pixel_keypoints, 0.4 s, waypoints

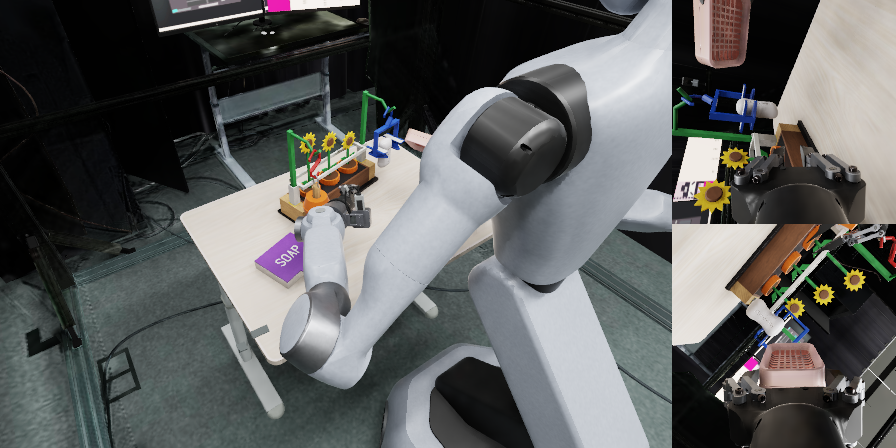R 278 -199 1122, -69 -50 52, -50 -18 -85, 84. L 61 -93 1169, 31 -35 88, 8 93 35, 21. Camera 825, -1 -74 -67

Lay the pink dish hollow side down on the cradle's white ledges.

R631420525599388501588390538 L509470500522463501521438499
